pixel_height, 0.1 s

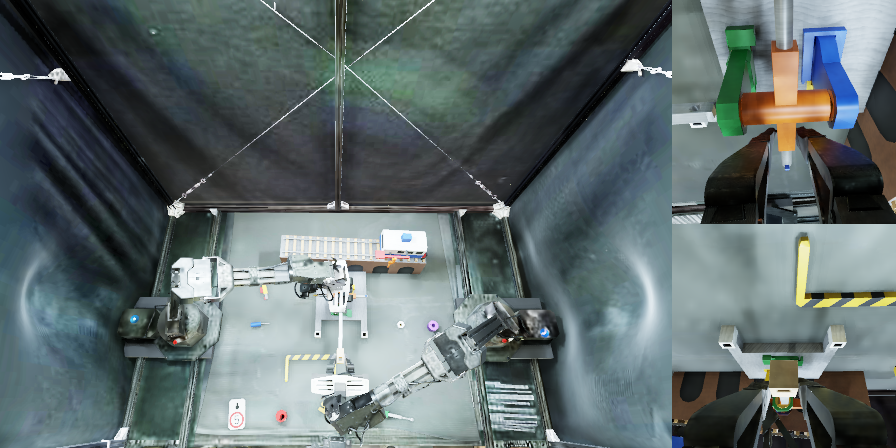R 15 1129 127, 2 71 70, -100 0 2, 20. L 45 1132 310, 26 97 -1, 2 0 100, 14. Camera 1228, 0 90 44, 100 0 0

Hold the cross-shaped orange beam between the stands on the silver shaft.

R341357097501500499486 L350295096500500500486
